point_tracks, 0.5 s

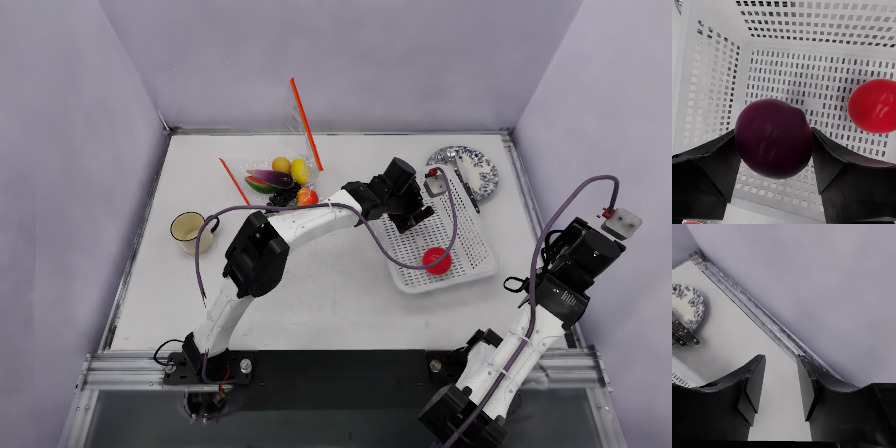R 499 50 779, 66 -39 64, 71 60 -37, 34. L 189 -35 978, 67 -1 74, 38 86 -34, 70. Camera 944, -1 -52 -86
0: (562.0, 276.1, 0.702)
1: (565.9, 240.0, 0.789)
2: (590.7, 256.3, 0.769)
10: (382.2, 209.6, 0.889)
11: (417.2, 225.4, 0.963)
12: (401.7, 196.0, 0.993)

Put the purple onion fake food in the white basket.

0: (561.9, 276.2, 0.703)
1: (565.8, 240.0, 0.789)
2: (590.9, 256.3, 0.769)
10: (402.8, 209.6, 0.934)
11: (434.4, 214.0, 1.008)
12: (425.7, 198.4, 1.023)
